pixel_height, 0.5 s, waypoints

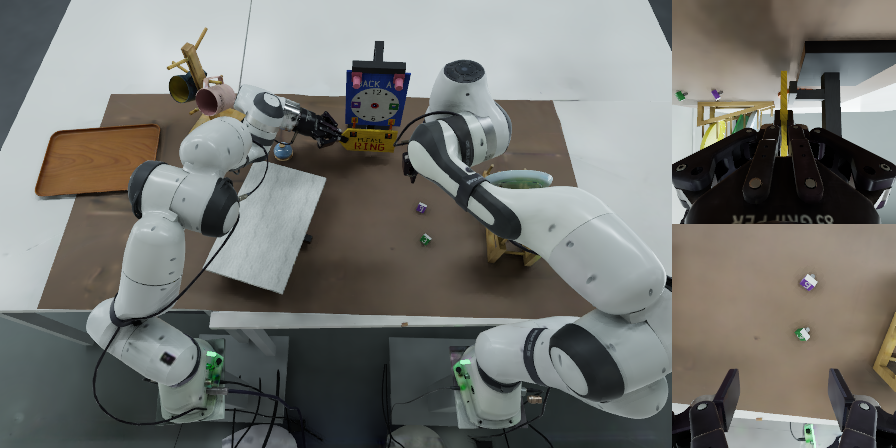R 218 869 557, 0 100 0, 99 0 11, 66. L 21 1055 824, 87 48 -6, 7 -1 100, 8. Camera 1145, 0 90 44, 100 0 0

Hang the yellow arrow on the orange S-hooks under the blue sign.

R426178276500500500499 L344137089500501500492
